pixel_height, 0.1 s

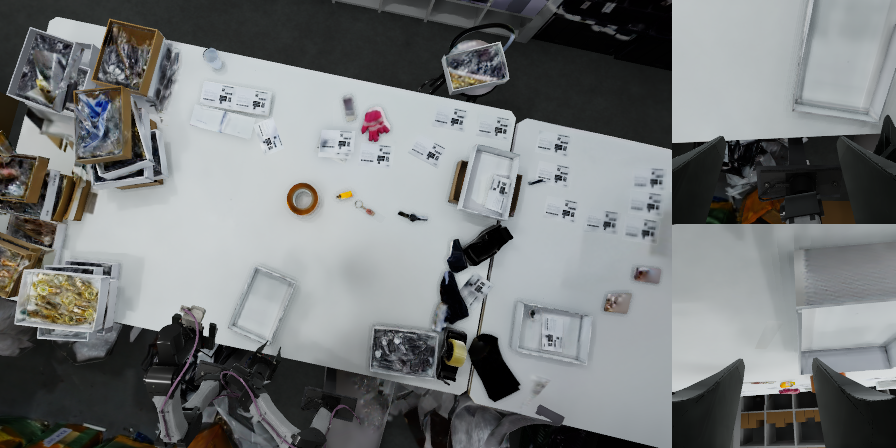R -256 1412 -415, 12 94 33, -89 -5 45, 53. L -453 1196 -281, 13 88 46, 97 -1 -25, 87. Camera 1503, 0 100 5, 100 0 0

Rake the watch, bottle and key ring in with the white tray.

R271348085500491495500
